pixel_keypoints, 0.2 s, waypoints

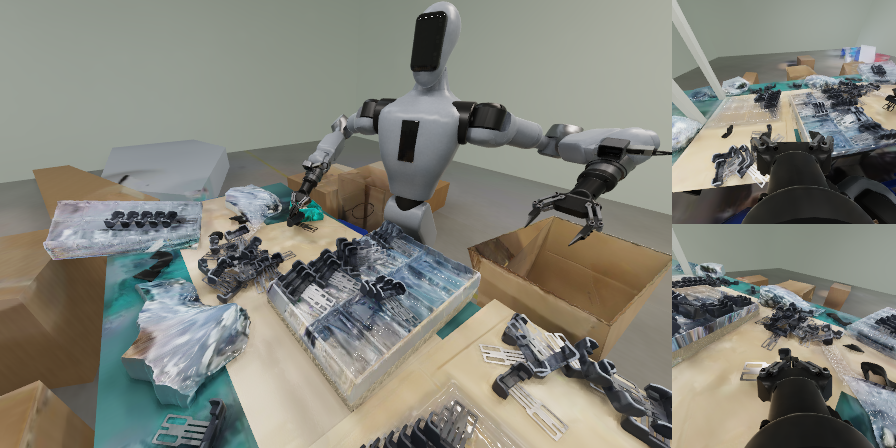R -191 -26 1028, -42 86 -30, -90 -33 29, 5. L 493 26 578, -71 70 -6, -49 -43 76, 90. Camera 582, 0 -87 -50

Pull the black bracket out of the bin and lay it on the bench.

R467469504456507509454506507
